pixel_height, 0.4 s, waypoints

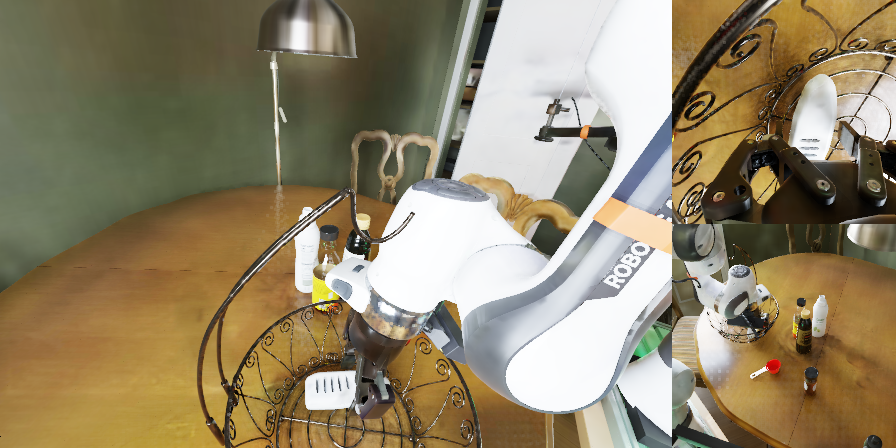R 49 429 241, -20 98 -2, 17 2 -98, 64. Camera 461, 3 50 87, 100 -6 0

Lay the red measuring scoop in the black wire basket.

R372349111500470499501
